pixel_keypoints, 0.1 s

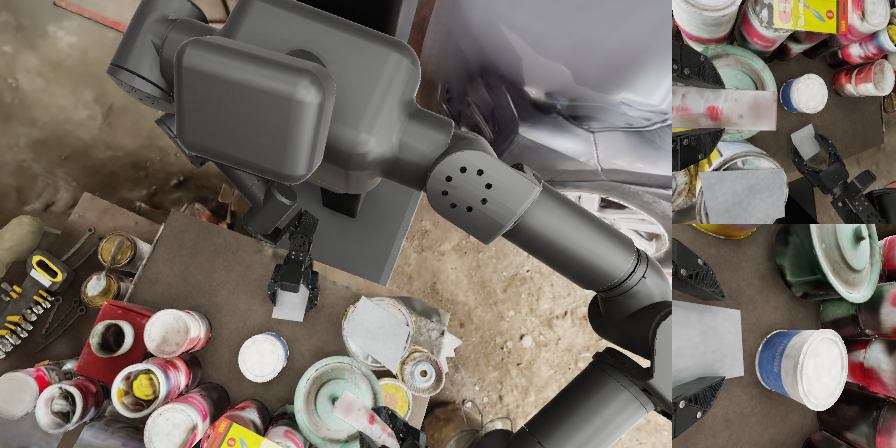R -122 218 987, -16 84 52, -98 -20 2, 82. L 68 379 708, -44 -8 89, 53 -83 19, 45. Camera 1069, 0 -22 -97

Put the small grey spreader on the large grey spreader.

R450570455469627457435624455 L575857500542781498530815503
